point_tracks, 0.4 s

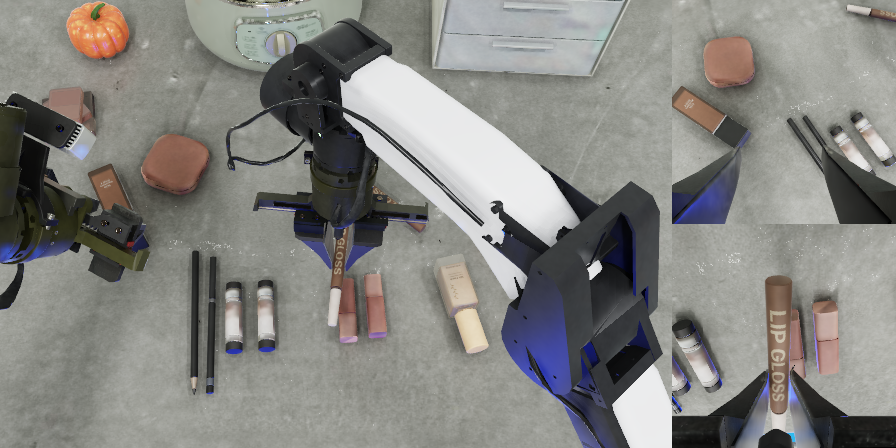R 3 38 686, -3 68 73, 99 9 -5, 12. L -204 -4 600, 26 -4 96, 88 42 -22, 50. Camera 703, 0 -48 -88
0: (343.0, 176.2, 0.599)
1: (324.0, 259.3, 0.687)
2: (354.2, 262.2, 0.686)
10: (17.3, 224.1, 0.485)
11: (144.1, 235.4, 0.593)
12: (82.3, 203.4, 0.608)

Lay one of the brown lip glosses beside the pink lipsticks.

0: (314.3, 210.5, 0.615)
1: (310.1, 290.5, 0.702)
2: (328.8, 289.6, 0.702)
10: (17.0, 224.1, 0.485)
11: (144.2, 235.7, 0.593)
12: (81.7, 203.3, 0.608)
